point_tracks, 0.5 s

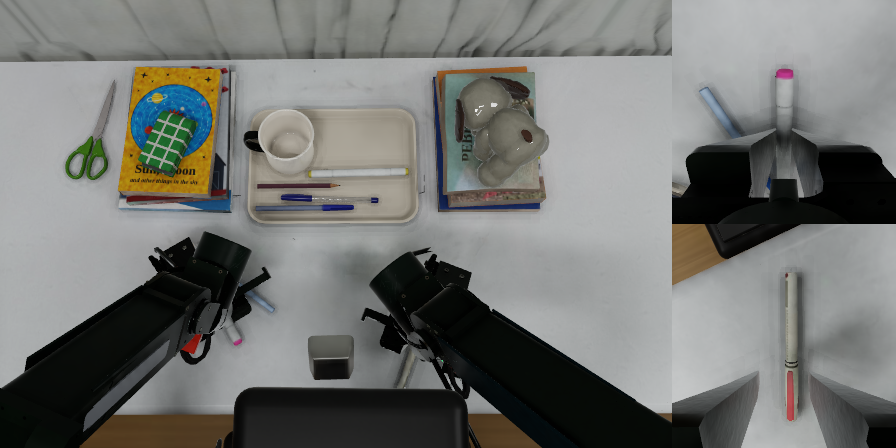R 117 162 782, 4 27 96, -92 -36 14, 36. L -166 121 830, -7 12 99, -86 50 -12, 13. Camera 843, -1 -26 -97
0: (433.7, 336.5, 0.666)
1: (442.7, 352.4, 0.778)
2: (403.4, 336.3, 0.786)
10: (206.9, 310.5, 0.711)
11: (209.1, 314.5, 0.828)
12: (229.7, 302.4, 0.832)

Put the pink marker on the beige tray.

0: (434.6, 338.6, 0.664)
1: (442.5, 353.9, 0.776)
2: (402.1, 338.2, 0.783)
10: (206.6, 309.8, 0.710)
11: (212.3, 311.3, 0.828)
12: (224.6, 304.0, 0.830)
